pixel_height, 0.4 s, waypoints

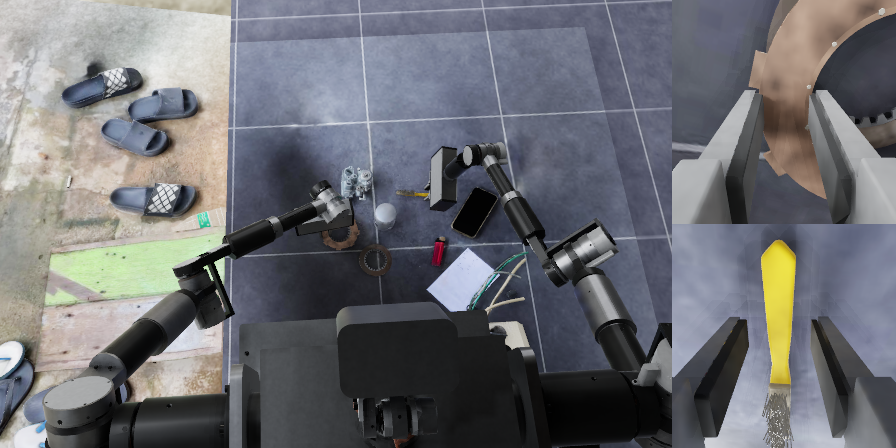R 248 1470 631, -21 97 9, -7 7 -100, 25. L -46 1454 505, 1 100 -1, 98 0 19, 17. Camera 1491, -1 94 34, 100 1 0

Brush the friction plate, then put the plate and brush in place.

R428193026500500500508 L324231028500500500483
